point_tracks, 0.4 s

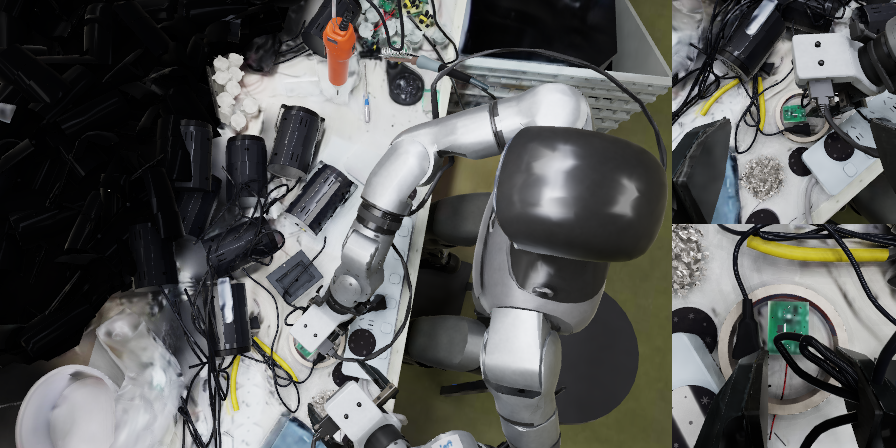R -33 174 996, -38 57 73, -74 -66 14, 37. L 2 220 818, -51 -42 76, 75 -65 14, 80. Camera 1061, 0 -22 -97
0: (344.0, 294.9, 0.908)
1: (328.3, 342.7, 0.992)
2: (302.8, 319.0, 0.999)
10: (388.5, 449.9, 0.727)
11: (364.9, 362.3, 0.825)
12: (309.3, 413.5, 0.811)

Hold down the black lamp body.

0: (347.8, 284.0, 0.896)
1: (333.1, 336.9, 0.976)
2: (303.8, 309.9, 0.985)
10: (378.9, 431.4, 0.737)
11: (363.6, 348.4, 0.839)
12: (304.6, 392.9, 0.824)
